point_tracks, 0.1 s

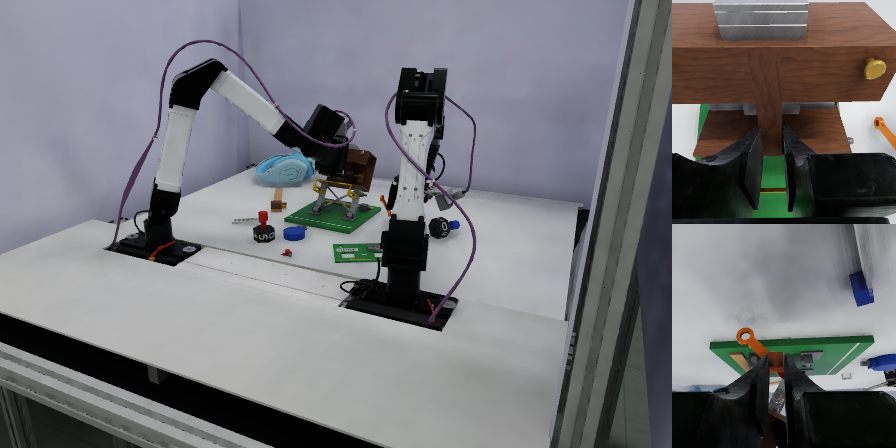R 151 -47 1414, -24 86 44, -47 30 -83, 12. L 14 -136 1467, 42 9 90, 88 17 -43, 16. Camera 513, 0 -93 -36
0: (407.1, 164.6, 1.361)
1: (395.7, 204.6, 1.427)
2: (391.1, 207.9, 1.401)
10: (321.3, 165.9, 1.359)
11: (346.9, 175.1, 1.459)
12: (335.3, 173.5, 1.475)

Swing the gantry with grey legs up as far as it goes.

0: (407.1, 164.5, 1.361)
1: (394.9, 205.1, 1.422)
2: (392.0, 207.2, 1.406)
10: (317.6, 173.6, 1.344)
11: (342.1, 173.4, 1.447)
12: (335.5, 172.5, 1.456)
